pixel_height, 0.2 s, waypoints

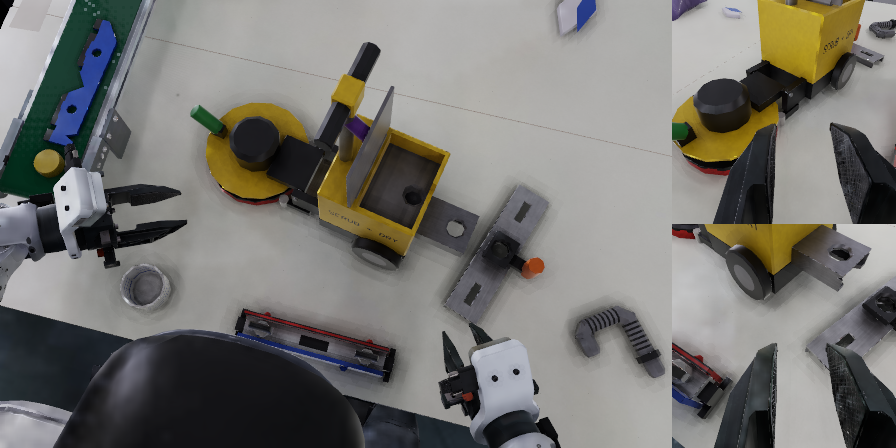R 131 669 71, -25 51 82, 96 1 29, 26. L -173 638 203, 93 27 26, 27 -2 -96, 30. Camera 761, 0 96 28, 100 0 0

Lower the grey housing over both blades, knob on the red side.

R508316081483547510504 L169205128502500500501
